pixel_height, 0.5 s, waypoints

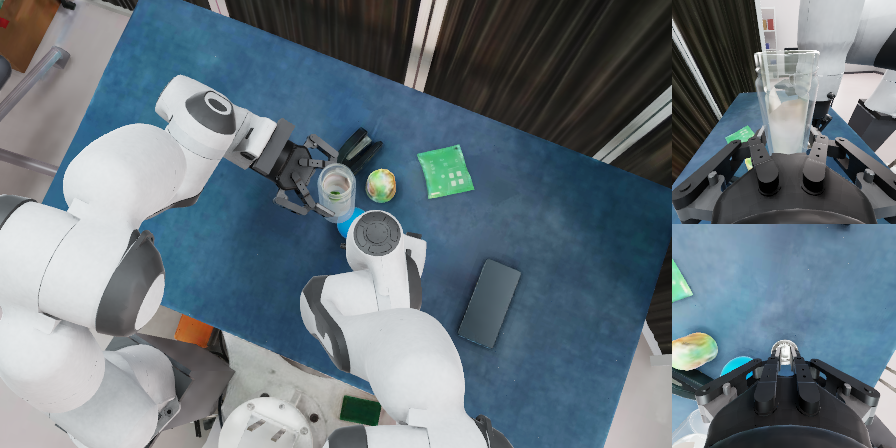R 50 1425 197, 0 100 -1, -17 -1 -98, 14. L -10 1290 303, 83 35 -43, -46 0 -89, 59. Camera 1473, -1 98 19, 100 1 0

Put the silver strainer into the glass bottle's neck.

R369266047500500500491 L336194183500500500460
